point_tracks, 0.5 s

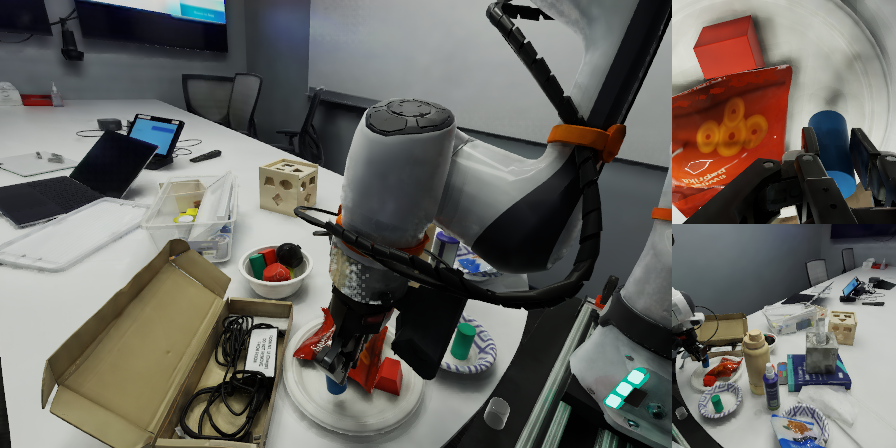R 12 196 443, -14 83 54, -55 40 -74, 27. Camera 444, 8 -90 -44
0: (360.5, 306.9, 0.378)
1: (353.6, 355.5, 0.461)
2: (335.5, 380.4, 0.426)

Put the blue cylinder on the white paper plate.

0: (357.1, 321.7, 0.385)
1: (345.7, 372.9, 0.459)
2: (337.8, 383.5, 0.444)
